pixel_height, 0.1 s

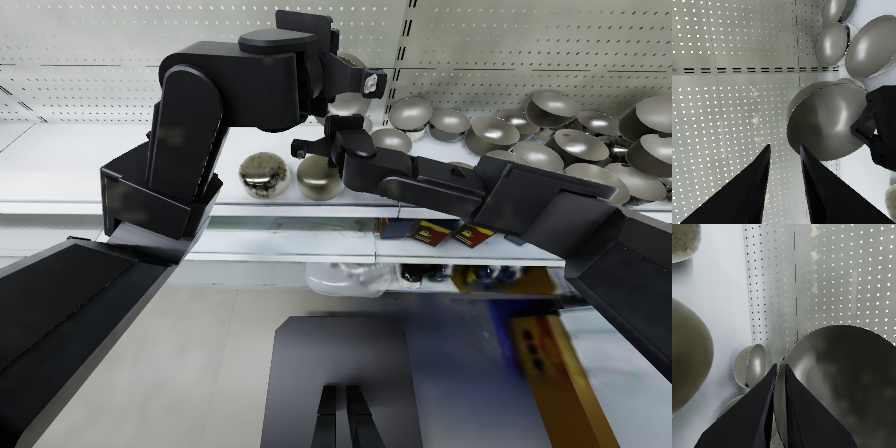R -9 276 413, -31 16 94, 8 -98 19, 9. L -10 143 375, 34 21 92, -7 98 -20, 33. Base. Camera 428, 0 87 49, 100 0 0

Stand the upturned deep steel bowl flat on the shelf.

R332123153500500500491 L330056288502501499501 B500500500
